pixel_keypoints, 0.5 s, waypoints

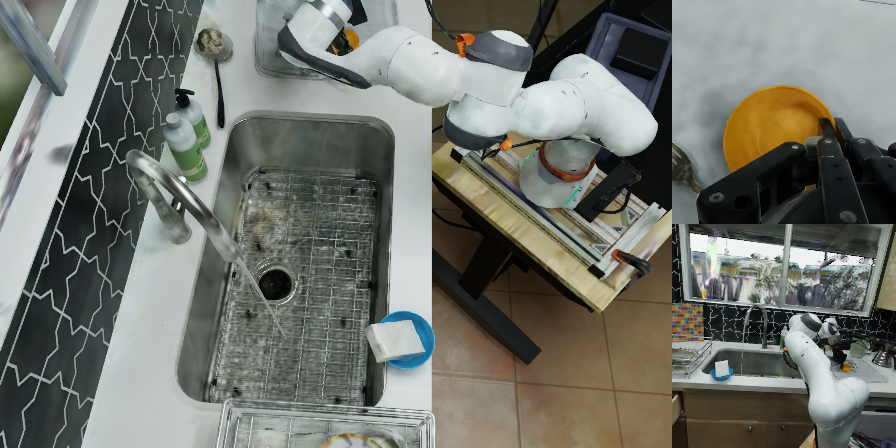R 36 -453 1436, 42 17 89, 29 90 -31, 6. Camera 1346, 0 -46 -89

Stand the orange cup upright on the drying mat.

R495207497511231500517253495
